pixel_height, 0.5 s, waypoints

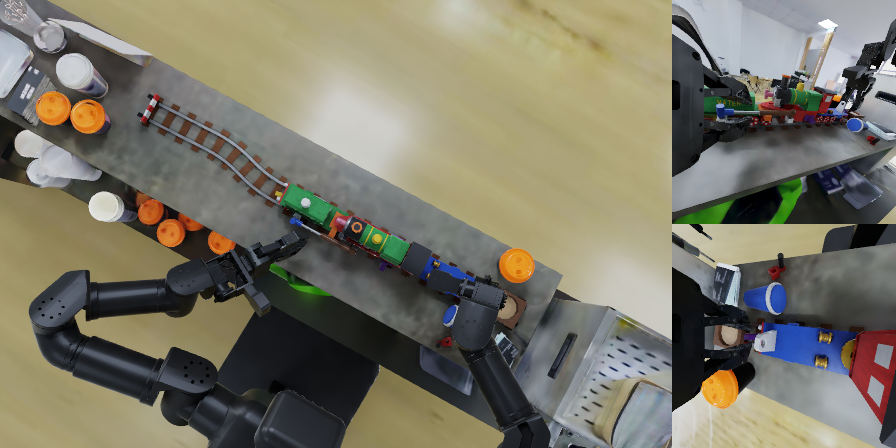R 382 1375 -82, 26 96 -6, 32 -3 95, 24. L -84 1347 64, 81 42 41, -22 87 -45, 24. Camera 1438, 0 100 8, 100 0 0

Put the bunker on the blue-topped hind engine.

R482295090500500500502 L304239090500500500499
